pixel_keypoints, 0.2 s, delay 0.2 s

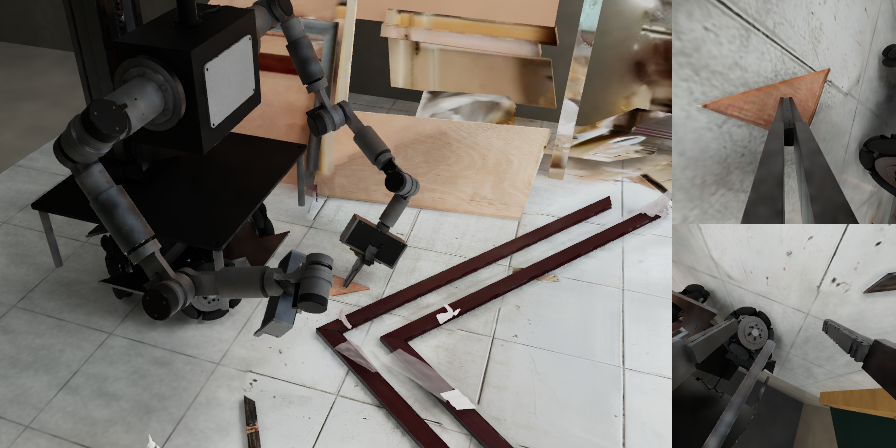R -158 195 1473, -42 40 82, -20 84 -51, 91. L 29 156 1803, -52 82 23, -84 -45 -29, 0. Camera 1166, 0 -83 -56

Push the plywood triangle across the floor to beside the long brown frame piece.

R448607500435597501422669499 L537529506510581506516585506
